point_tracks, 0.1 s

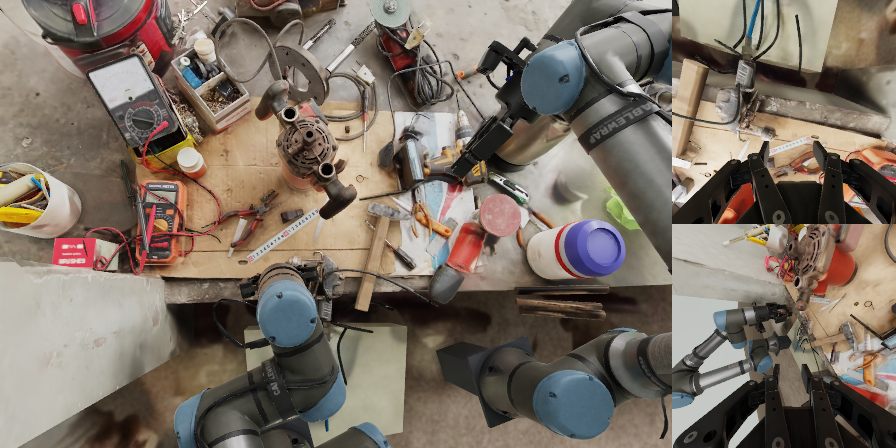R 208 -93 655, -59 72 35, 22 -28 94, 36. L -119 101 798, -20 -3 98, -96 22 -19, 68. Camera 908, 14 -18 -97
0: (514.8, 108.6, 0.612)
1: (461.9, 170.7, 0.628)
2: (459.4, 165.9, 0.681)
10: (280.7, 284.4, 0.681)
11: (255.8, 279.1, 0.790)
12: (298.4, 268.7, 0.807)

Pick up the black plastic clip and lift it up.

0: (514.9, 108.6, 0.612)
1: (462.0, 170.7, 0.628)
2: (459.5, 165.9, 0.681)
10: (280.6, 281.5, 0.684)
11: (255.8, 275.9, 0.793)
12: (298.1, 265.6, 0.809)
